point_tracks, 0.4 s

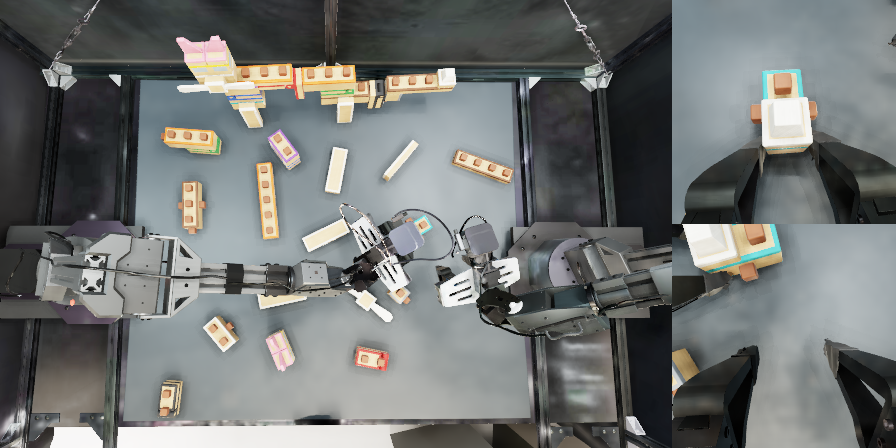R 231 80 805, -21 -27 94, 94 -32 11, 50. L 139 27 836, 64 -33 69, 54 84 -10, 31. Camera 850, 2 -11 -99
0: (485.4, 289.8, 0.692)
1: (436.0, 270.0, 0.801)
2: (467.9, 258.5, 0.809)
10: (369.2, 259.7, 0.753)
11: (409.9, 247.6, 0.834)
12: (396.2, 226.7, 0.839)

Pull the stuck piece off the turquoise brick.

0: (485.4, 289.8, 0.692)
1: (436.0, 270.0, 0.801)
2: (467.8, 258.5, 0.809)
10: (366.4, 261.5, 0.740)
11: (403.3, 241.4, 0.822)
12: (397.5, 233.3, 0.825)
